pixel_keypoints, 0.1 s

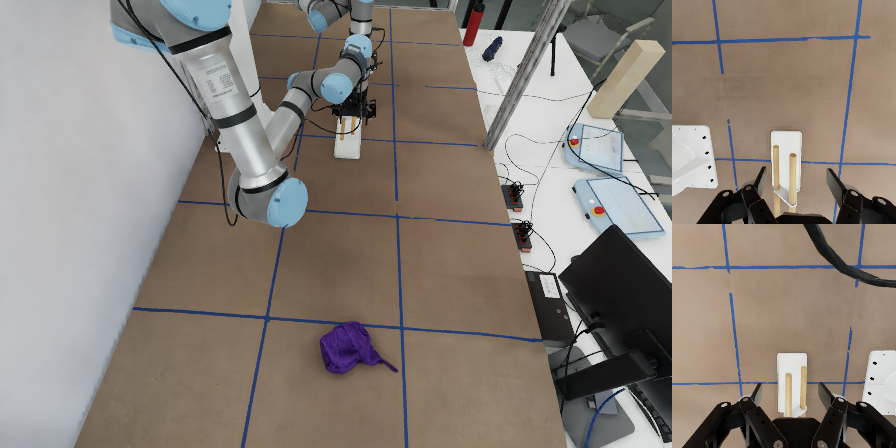R 62 -360 1230, 0 42 91, -100 -7 4, 87. L 84 -583 1385, -3 70 71, 100 7 -3, 87. Camera 1004, 1 -57 -82

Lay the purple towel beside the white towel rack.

R521314498535353499502350498 L523236500536285500506283500
